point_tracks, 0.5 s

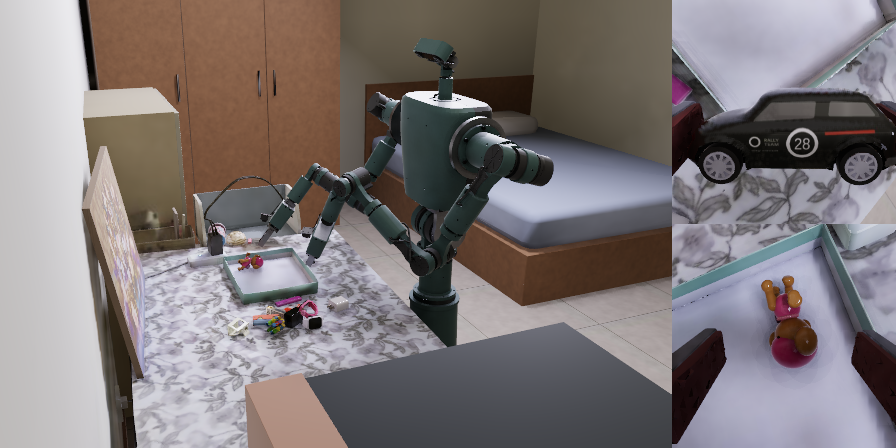R -235 55 2122, -59 81 5, -6 -11 99, 59. L -65 83 1940, -29 65 71, 27 -65 71, 75. Camera 872, 0 -94 -34
0: (284.7, 210.9, 2.115)
1: (262.2, 242.8, 2.083)
2: (263.4, 239.5, 2.161)
10: (325.1, 226.2, 1.855)
11: (318.4, 241.6, 1.973)
12: (308.9, 263.7, 1.906)

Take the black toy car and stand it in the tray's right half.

0: (284.7, 210.9, 2.115)
1: (262.1, 242.8, 2.082)
2: (263.3, 239.5, 2.161)
10: (325.5, 225.5, 1.849)
11: (317.6, 241.6, 1.963)
12: (308.5, 259.9, 1.909)
